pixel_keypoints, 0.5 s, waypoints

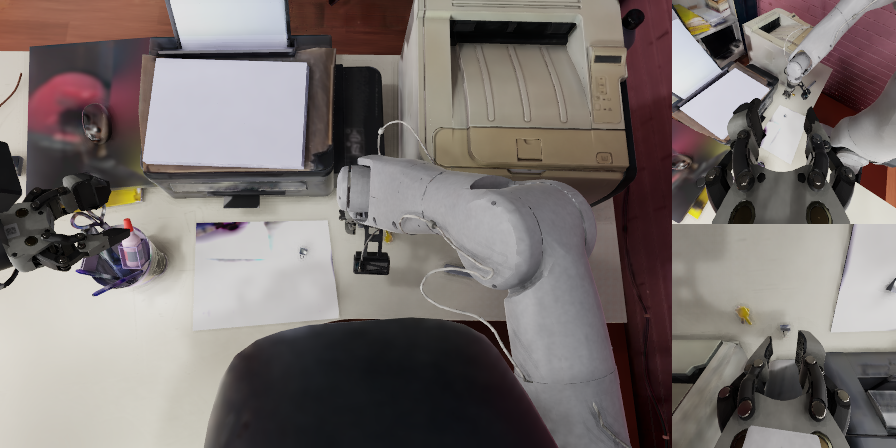R 57 -3 1005, 1 22 97, -100 -3 1, 32. L -273 -14 579, 84 -32 44, 49 80 -35, 55. Camera 1017, 0 -23 -97

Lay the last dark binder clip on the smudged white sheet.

R528478530539498527512501526 L166532500290521499269445501
